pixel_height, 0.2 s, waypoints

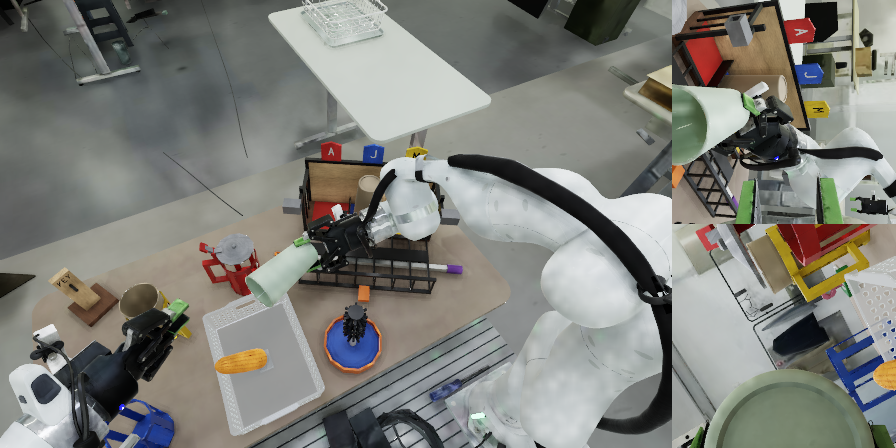R -81 753 464, -91 15 -38, 29 89 -35, 69. L -251 564 240, 40 29 87, 21 -95 22, 30. Camera 943, 0 80 60, 100 0 0

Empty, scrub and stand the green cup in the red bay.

R302255188512496494460 L180314379500500500501
